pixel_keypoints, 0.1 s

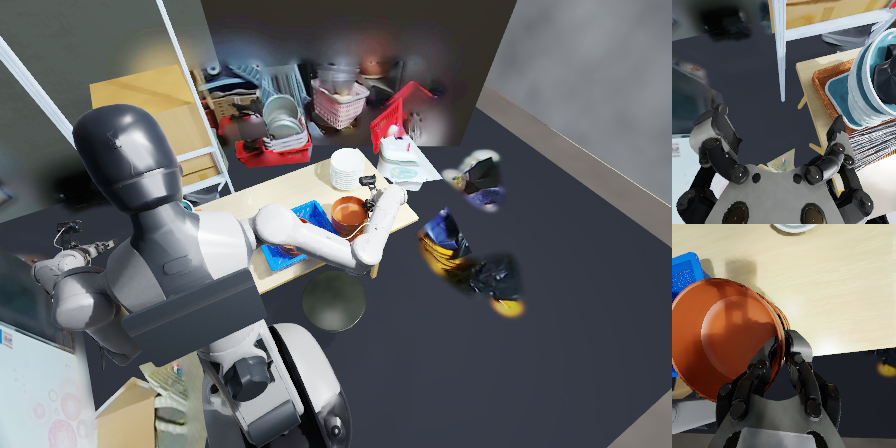R 139 -80 1425, -30 8 95, 93 -18 31, 10. L -910 74 1211, -18 -29 94, 97 -19 13, 121. Camera 1254, 0 -60 -80

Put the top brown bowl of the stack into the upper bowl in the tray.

R542465491530470493532470490
